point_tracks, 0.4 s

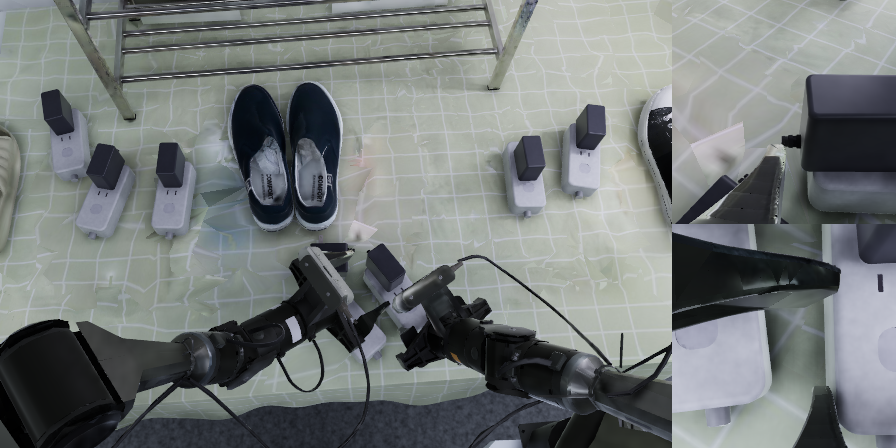R 123 143 834, -27 -1 96, 82 -52 23, 51. L 38 81 814, 73 -33 60, 58 76 -30, 84. Camera 854, 0 -39 -92
0: (462.2, 340.4, 0.719)
1: (402.3, 337.3, 0.826)
2: (441.2, 309.9, 0.842)
10: (297.1, 318.3, 0.742)
11: (386.0, 311.8, 0.798)
12: (341.9, 253.3, 0.829)

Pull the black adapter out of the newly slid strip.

0: (462.1, 340.4, 0.719)
1: (402.9, 336.8, 0.827)
2: (440.5, 310.3, 0.842)
10: (309.9, 309.7, 0.754)
11: (398.3, 300.7, 0.805)
12: (352.9, 244.7, 0.838)
